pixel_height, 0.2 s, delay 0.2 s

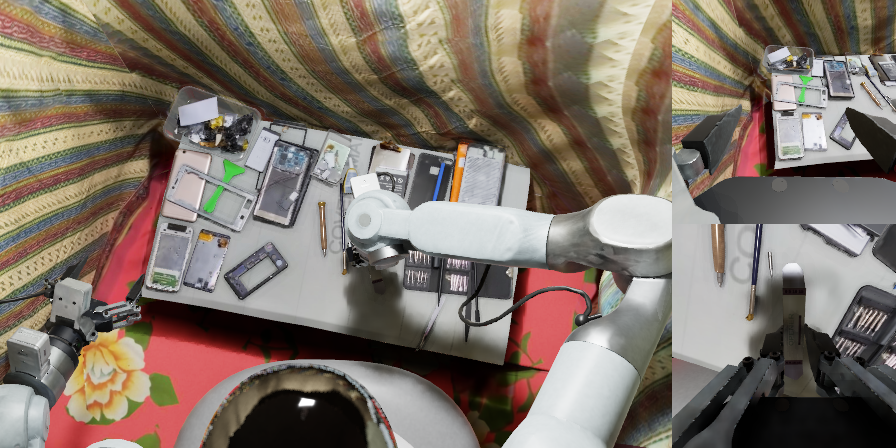R 53 1314 242, 0 100 0, 97 0 24, 19. L -355 1122 195, 23 59 78, 96 -1 -28, 92. Camera 1369, -1 97 23, 100 1 0

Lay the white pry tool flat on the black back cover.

R389230070500518500481
